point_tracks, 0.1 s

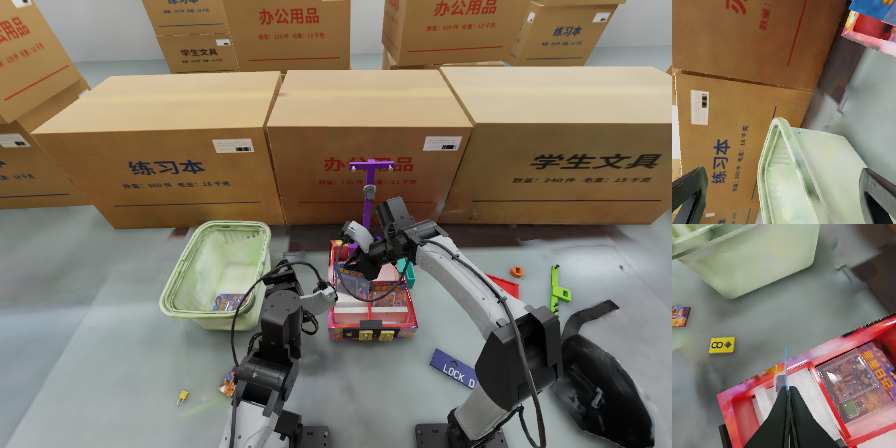R 31 107 723, -69 36 63, 38 -56 74, 2. L -102 127 647, -7 -49 87, 28 83 49, 93. Camera 822, -2 -68 -73
0: (385.5, 251.4, 0.647)
1: (346.7, 268.4, 0.715)
2: (349.7, 262.8, 0.731)
10: (287.4, 321.1, 0.543)
11: (299.9, 296.7, 0.674)
12: (282.6, 260.9, 0.619)

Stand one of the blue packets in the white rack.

0: (386.2, 252.0, 0.641)
1: (347.1, 268.7, 0.710)
2: (349.8, 263.4, 0.724)
10: (278.4, 318.5, 0.532)
11: (296.5, 297.4, 0.664)
12: (267.6, 262.8, 0.617)
